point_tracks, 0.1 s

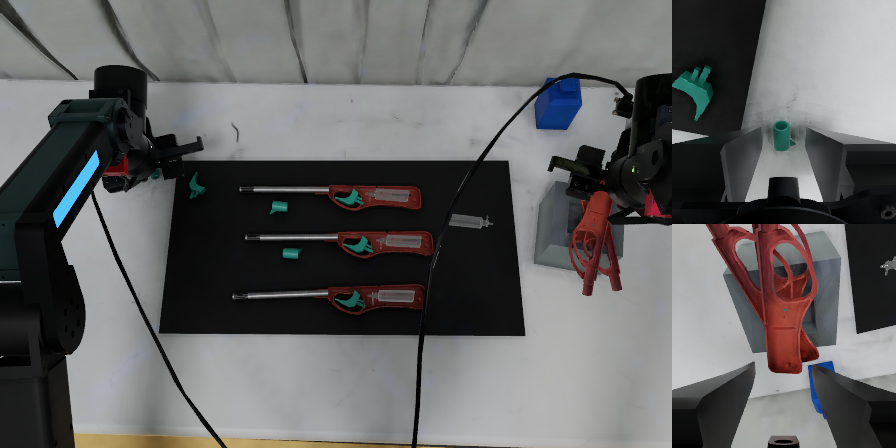R 331 -39 777, 14 5 99, -94 -31 15, 46. L -268 -73 939, -5 13 99, -97 25 -8, 33. Camera 853, -2 -37 -93
0: (642.2, 180.5, 0.659)
1: (636.9, 199.8, 0.773)
2: (582.2, 183.6, 0.782)
10: (131.0, 154.5, 0.820)
11: (134.9, 178.1, 0.937)
12: (170.5, 169.5, 0.941)

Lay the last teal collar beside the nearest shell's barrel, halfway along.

0: (642.2, 180.5, 0.659)
1: (637.2, 200.0, 0.773)
2: (581.8, 183.6, 0.782)
10: (131.0, 154.4, 0.820)
11: (135.6, 177.9, 0.937)
12: (169.8, 169.6, 0.941)
